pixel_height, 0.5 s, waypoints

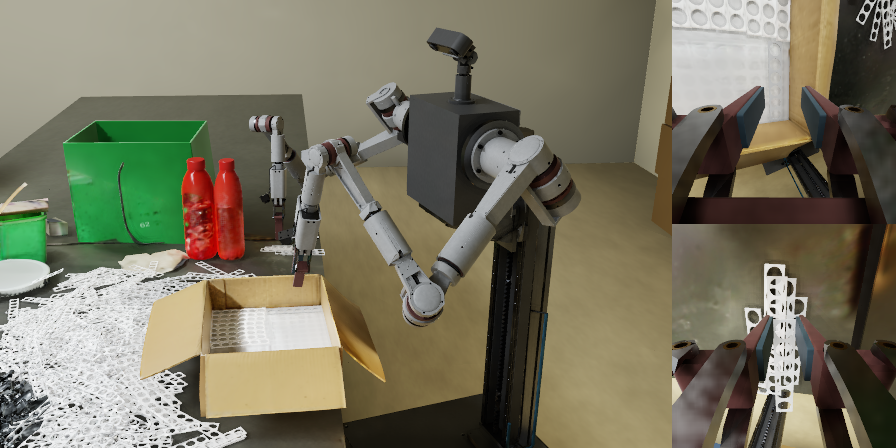R -165 793 2089, 0 98 -19, -1 19 98, 20. L -85 687 1552, -16 94 31, -12 -33 94, 34. Camera 839, 0 34 94, 100 0 0

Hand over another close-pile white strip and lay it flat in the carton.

R279234046500500500498 L288267157474554504501
